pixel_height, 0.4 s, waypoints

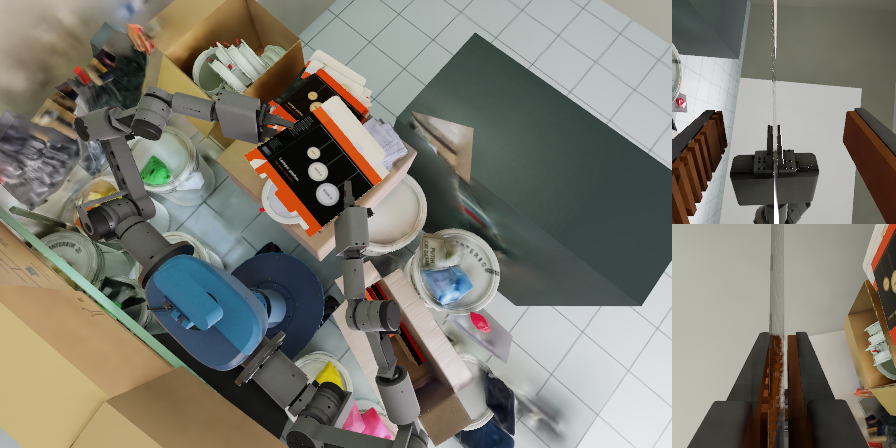R 32 798 268, -6 0 100, -20 98 -2, 3. L -106 767 394, 97 14 -20, 15 -99 4, 48. Camera 1113, 1 98 22, 100 -1 0

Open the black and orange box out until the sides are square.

R347187315500500500497 L303132349485503490499
